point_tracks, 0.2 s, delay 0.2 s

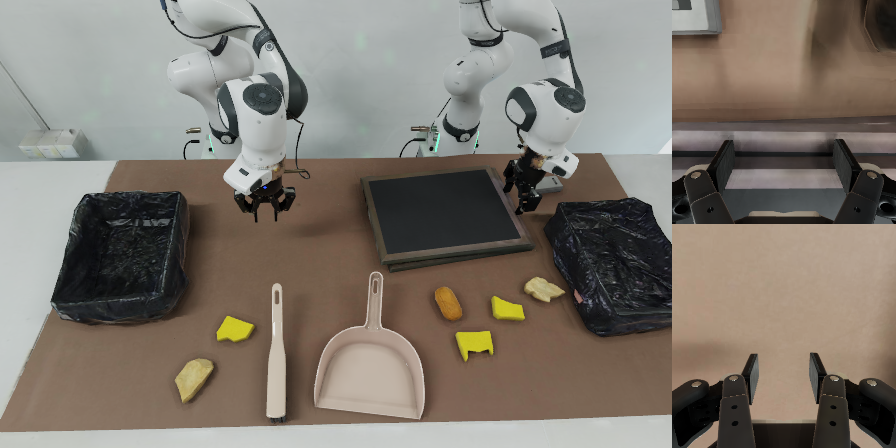R -172 -19 954, -12 61 79, -98 4 -18, 44. L 500 -61 1104, 0 61 80, 14 79 -60, 80. Camera 889, 0 -60 -80
0: (264.8, 182.8, 0.859)
1: (279.2, 216.0, 0.960)
2: (252.7, 217.0, 0.948)
10: (528.6, 172.4, 1.008)
11: (519.4, 216.1, 1.074)
12: (504.8, 189.4, 1.134)

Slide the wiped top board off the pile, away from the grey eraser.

0: (264.8, 182.8, 0.859)
1: (279.1, 215.9, 0.960)
2: (252.7, 216.9, 0.948)
10: (503.0, 175.8, 1.002)
11: (490.8, 219.7, 1.067)
12: (478.8, 192.6, 1.127)
